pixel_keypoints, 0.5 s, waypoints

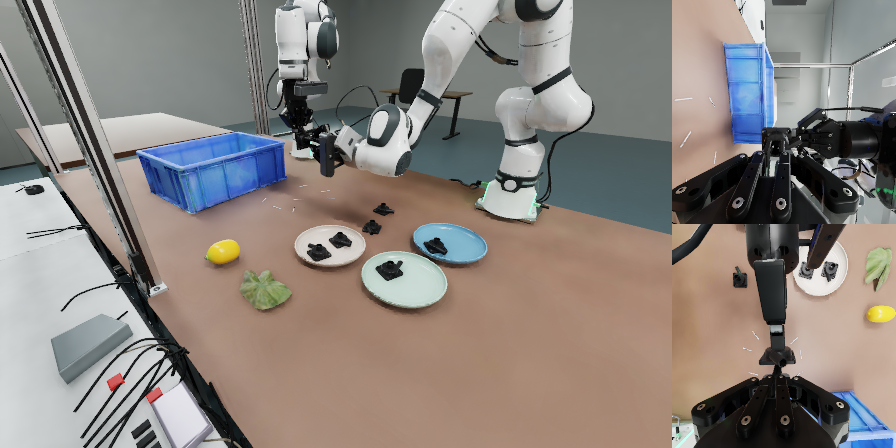R -128 -295 976, 0 87 48, -67 36 -65, 2. L -90 -268 950, -75 -32 58, 0 -87 -49, 18. Camera 479, 0 -87 -49

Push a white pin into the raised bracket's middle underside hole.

R460313495464371493462371500 L500387500472373505473383496
